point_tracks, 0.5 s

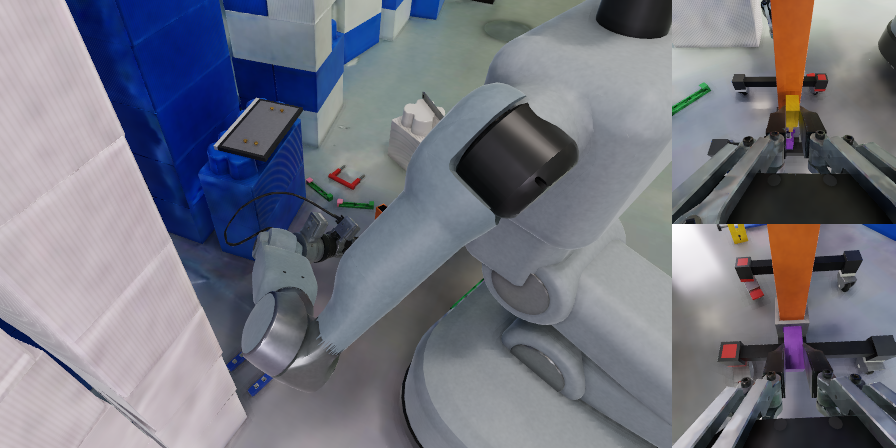R 218 26 1204, -58 76 27, -55 -62 55, 18. L 89 51 1098, 72 -2 69, 55 62 -56, 12. Camera 1000, 0 -67 -75
0: (440.3, 200.3, 1.171)
1: (417.1, 237.5, 1.193)
2: (408.4, 229.1, 1.214)
10: (336.9, 246.2, 1.015)
11: (374.0, 247.6, 1.089)
12: (366.7, 239.7, 1.107)

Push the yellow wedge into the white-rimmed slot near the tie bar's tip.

0: (440.3, 200.2, 1.171)
1: (415.1, 235.5, 1.198)
2: (410.4, 230.9, 1.210)
10: (336.8, 248.4, 1.023)
11: (372.3, 248.2, 1.100)
12: (367.7, 243.2, 1.112)
